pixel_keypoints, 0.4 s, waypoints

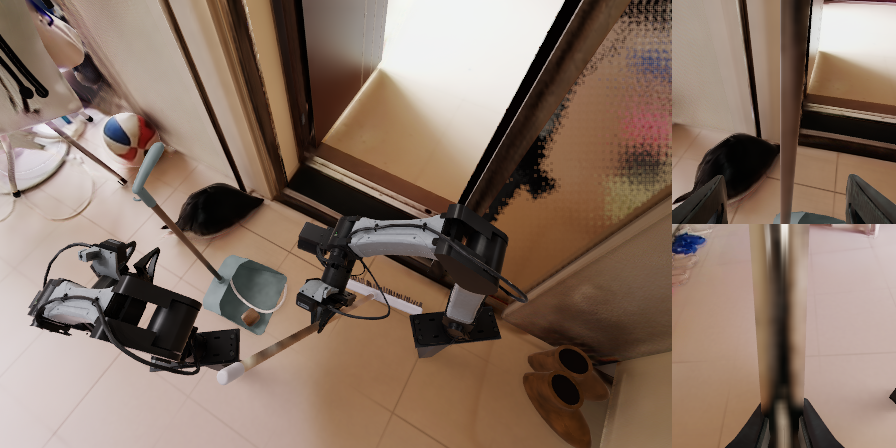R -39 219 785, -34 94 5, -87 -34 36, 14. L -435 58 817, 27 -69 67, 96 23 -14, 58. Camera 1314, -2 -47 -88

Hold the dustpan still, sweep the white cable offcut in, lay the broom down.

R476640558479718562471716554 L272604500325546499292531501
